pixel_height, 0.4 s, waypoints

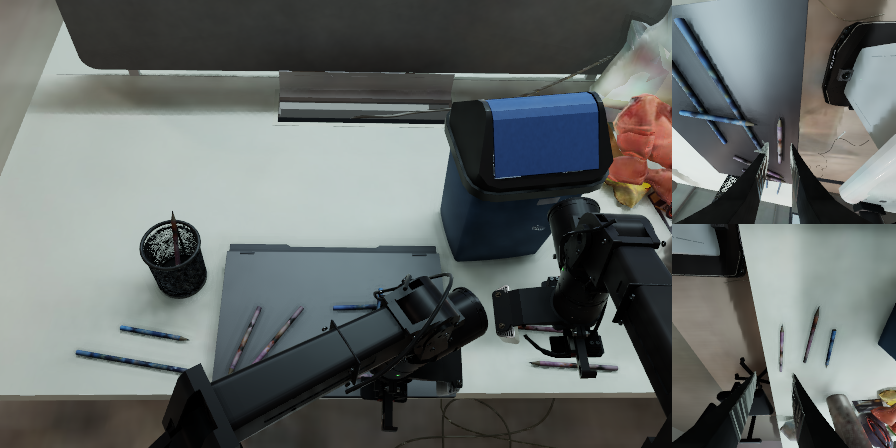R 339 741 332, 17 99 -1, 6 0 100, 38. L 74 784 294, -16 97 17, -4 16 -99, 25. Camera 856, 2 82 57, 100 -3 0

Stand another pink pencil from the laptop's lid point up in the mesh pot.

R564337114500500499501 L371372066500501501496
